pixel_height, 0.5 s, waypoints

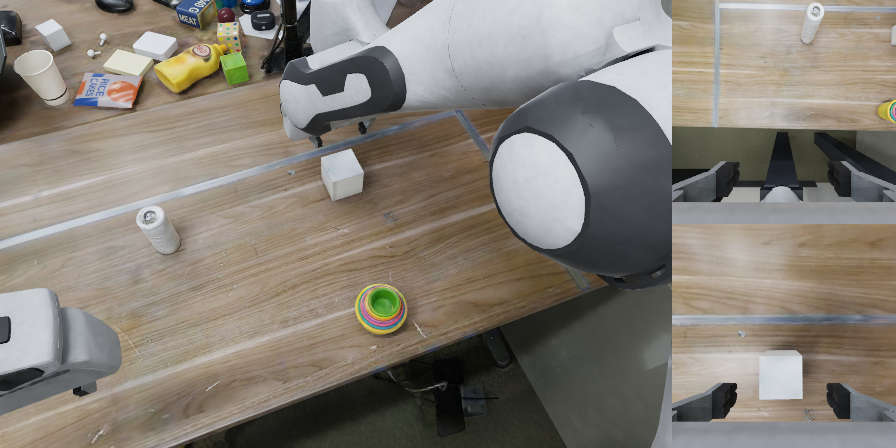R 9 614 569, 1 100 2, 93 -2 36, 78. L -289 452 76, 2 100 -3, 93 -1 36, 78. Camera 752, 0 85 52, 100 0 0

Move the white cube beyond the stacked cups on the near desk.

R343138141497501501501
